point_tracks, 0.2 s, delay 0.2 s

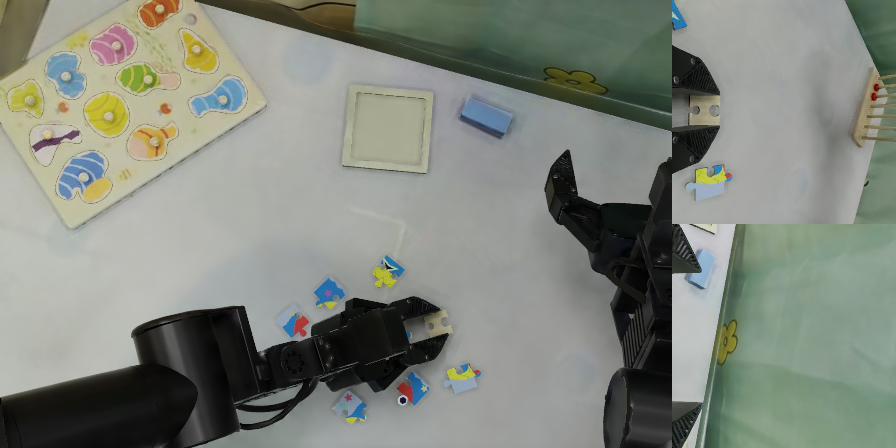R 300 -76 906, 7 -68 73, 100 8 -2, 103. L 114 123 1009, 74 -11 67, 30 94 -18, 27. Camera 1033, 0 -19 -98
0: (633.8, 229.9, 0.818)
1: (556.0, 149.6, 0.907)
2: (669.8, 158.9, 0.905)
10: (359.0, 346.6, 0.929)
11: (436.5, 344.9, 1.005)
12: (424.1, 307.7, 1.014)

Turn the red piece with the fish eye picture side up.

10: (359.3, 348.1, 0.915)
11: (435.1, 340.3, 0.993)
12: (426.4, 314.5, 0.999)
